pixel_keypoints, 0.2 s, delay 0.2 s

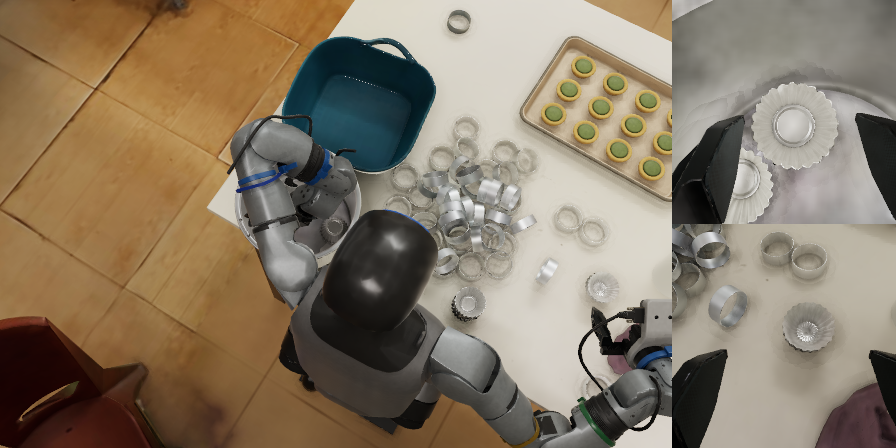R 458 142 1077, -5 -54 84, 100 1 7, 82. L -123 -19 1198, -59 11 80, 26 -91 32, 63. Camera 1183, 0 -33 -94

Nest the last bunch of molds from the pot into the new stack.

R817712500 L467472501437452501422519499
